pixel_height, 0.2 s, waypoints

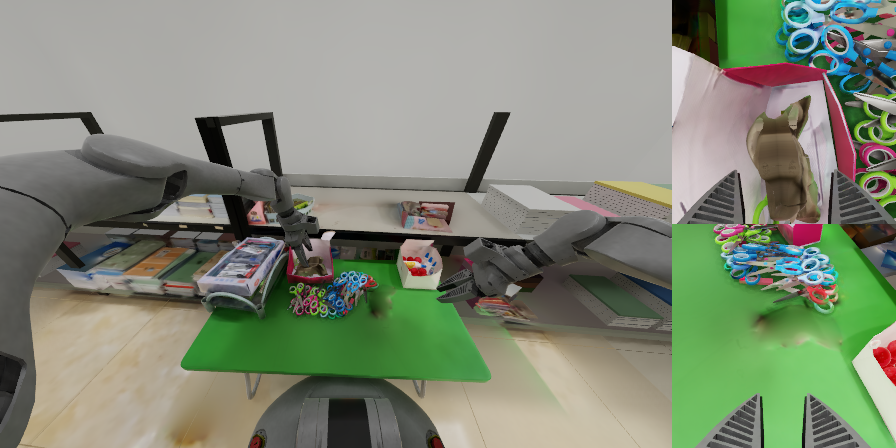R 330 498 377, -50 84 22, 40 0 92, 33. L -122 547 602, 20 97 14, -12 17 -98, 72. Base. Camera 658, 0 54 84, 100 0 0

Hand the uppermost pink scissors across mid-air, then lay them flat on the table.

R435297151496487496501 L308254135499491495501 B500500500
